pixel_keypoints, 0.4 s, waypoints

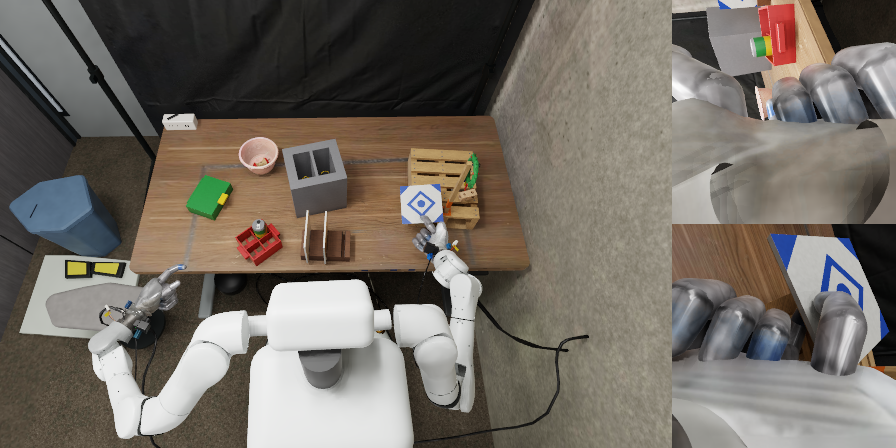R 299 -25 1384, -49 -79 36, -11 -36 -93, 4, tips -42 -162 213, -44 -188 216, -19 -163 137, 2 -167 131, 22 -172 125. L -498 180 1289, 96 -28 6, -16 -35 92, 90, tips -54 116 214, -58 225 215, -11 152 136, 10 155 132, 31 158 127. Camera 1350, -1 -46 -89

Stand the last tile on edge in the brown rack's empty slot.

R596532493574490478573490485r500500500 L311599500350570503344597496t500500500i500500500
